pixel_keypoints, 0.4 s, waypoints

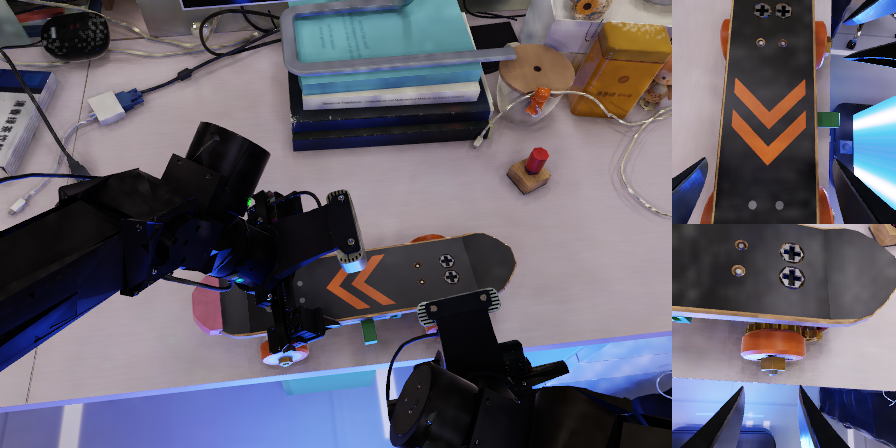R 134 141 559, 2 -21 98, 96 -25 -8, 35. L -15 64 553, 60 31 74, 18 85 -50, 87. Camera 605, 0 -49 -87

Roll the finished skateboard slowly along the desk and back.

R648783519599697515644683515 L413550526500665522485525521
